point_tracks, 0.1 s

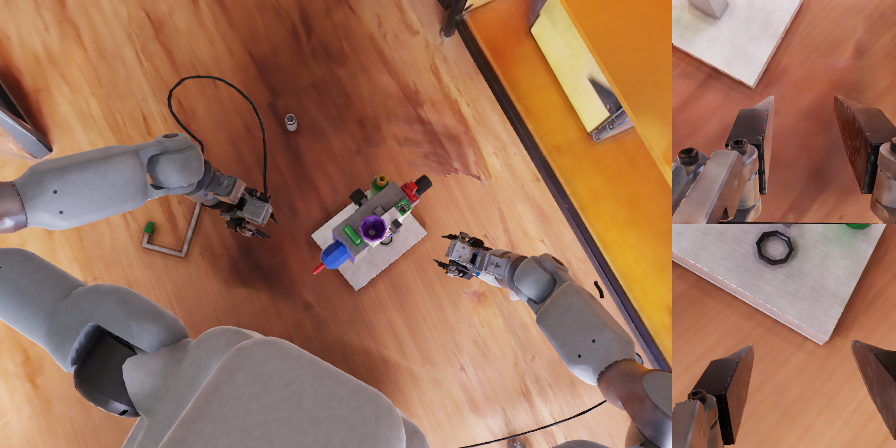R 244 58 1327, -48 -17 86, 34 -94 1, 55. L -138 10 1203, 46 38 80, -38 90 -21, 33. Camera 1427, 0 -21 -98
0: (476.4, 260.5, 1.224)
1: (435.2, 264.3, 1.327)
2: (446.1, 233.8, 1.327)
10: (236.8, 205.7, 1.106)
11: (265.7, 240.2, 1.197)
12: (275.8, 217.6, 1.208)

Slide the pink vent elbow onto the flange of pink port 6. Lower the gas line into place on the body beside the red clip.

0: (481.9, 262.6, 1.221)
1: (443.9, 268.6, 1.329)
2: (452.7, 237.3, 1.329)
10: (225.3, 210.9, 1.123)
11: (252.2, 243.8, 1.217)
12: (261.9, 221.9, 1.229)
